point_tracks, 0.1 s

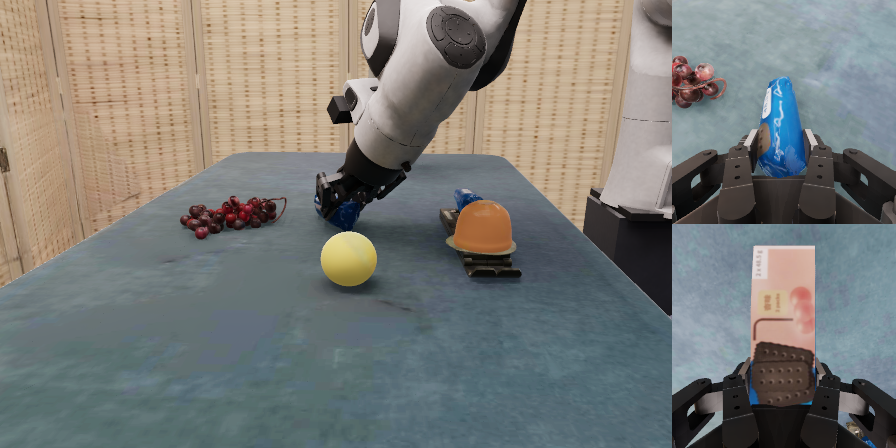R 127 -233 1102, -8 99 7, 92 10 -37, 47. L 10 -25 805, -34 50 80, 87 -16 47, 37. Camera 241, -1 -96 -29
0: (404.1, 48.6, 1.094)
1: (382.9, 108.5, 1.115)
2: (415.0, 109.2, 1.090)
10: (375.2, 158.5, 0.709)
11: (359.5, 204.4, 0.818)
12: (326.1, 209.9, 0.791)

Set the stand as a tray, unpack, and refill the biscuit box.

0: (404.0, 48.6, 1.094)
1: (386.9, 108.6, 1.112)
2: (410.8, 109.2, 1.093)
10: (370.7, 132.2, 0.680)
11: (356.1, 183.5, 0.787)
12: (327.5, 186.8, 0.769)
